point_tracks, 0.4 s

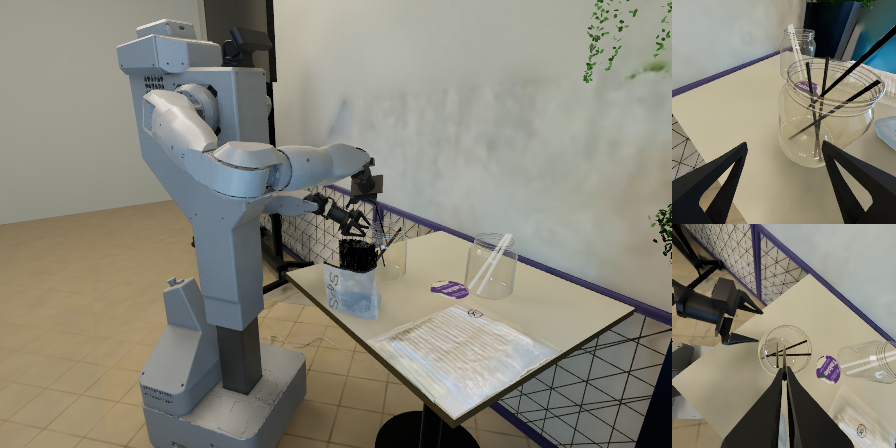R 125 -79 1332, 34 46 82, 94 -10 -33, 5. L 113 24 1513, 86 48 -17, -35 32 -88, 89. Camera 675, 0 -94 -34
0: (363.7, 179.8, 1.234)
1: (370.3, 200.4, 1.336)
2: (377.7, 199.6, 1.328)
10: (338.5, 215.1, 1.533)
11: (362.0, 235.4, 1.465)
12: (370.3, 225.6, 1.561)

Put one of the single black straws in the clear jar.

0: (366.5, 196.1, 1.269)
1: (372.3, 215.3, 1.372)
2: (379.1, 214.6, 1.364)
